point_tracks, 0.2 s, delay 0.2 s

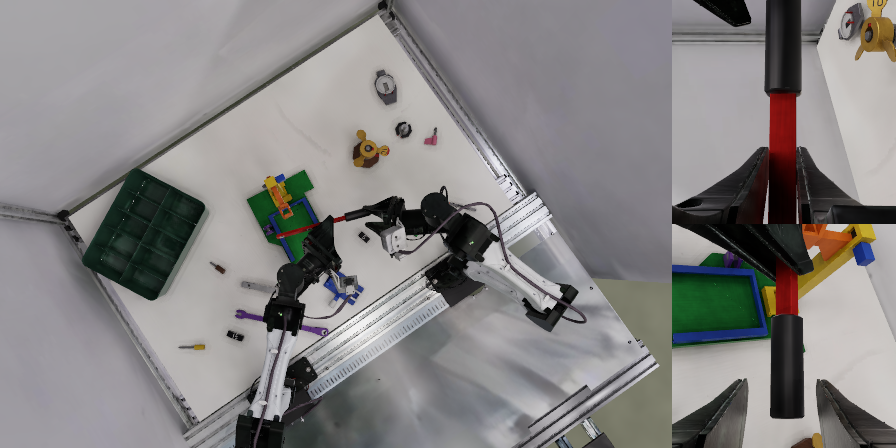R 76 -15 1149, -94 5 33, -19 -88 -42, 40. L -12 1 1158, 67 -69 28, -2 36 93, 14. Camera 1425, 0 -8 -100
0: (419.7, 214.6, 1.110)
1: (370.7, 228.7, 1.162)
2: (366.4, 205.8, 1.136)
10: (295.9, 260.3, 1.124)
11: (331.0, 227.0, 1.174)
12: (331.2, 221.8, 1.142)

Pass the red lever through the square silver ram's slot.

0: (414.6, 212.7, 1.111)
1: (365.6, 226.7, 1.162)
2: (361.5, 204.0, 1.137)
10: (295.9, 260.6, 1.126)
11: (331.0, 226.6, 1.170)
12: (331.1, 223.4, 1.151)
